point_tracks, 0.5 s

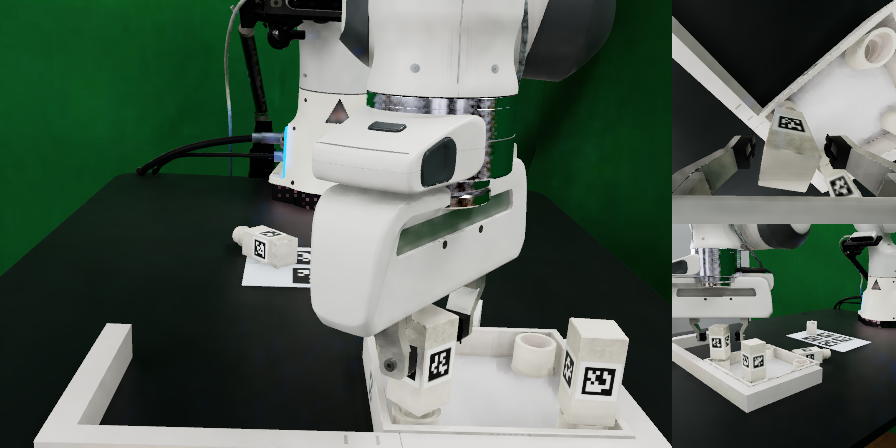R 60 73 489, -2 96 27, 61 -20 77, 58. Camera 289, 5 -96 -28
0: (440.5, 152.6, 0.458)
1: (395.8, 357.3, 0.459)
2: (458.4, 319.4, 0.519)

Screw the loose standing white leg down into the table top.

0: (442.5, 156.0, 0.454)
1: (438.0, 368.7, 0.451)
2: (415.3, 315.2, 0.526)
